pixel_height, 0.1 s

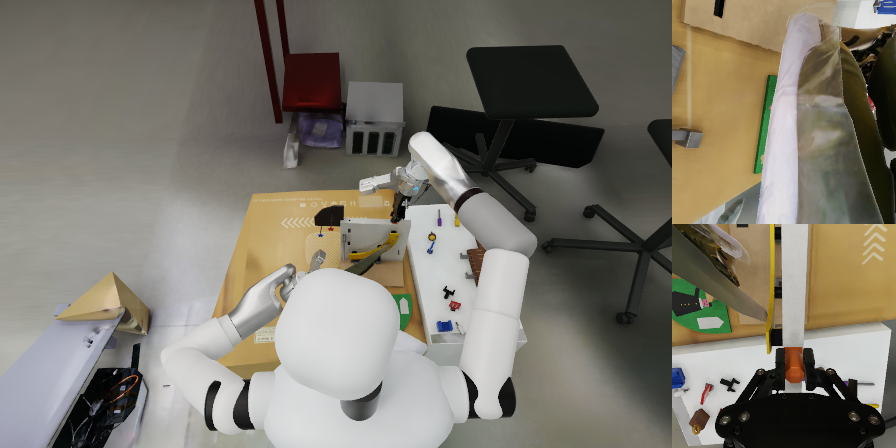R 162 1021 725, -18 98 0, 5 0 100, 16. L 49 1184 551, 66 69 29, 67 -72 19, 70. Camera 1250, -1 83 56, 100 1 0

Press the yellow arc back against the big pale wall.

R394218221500500500484 L357292066
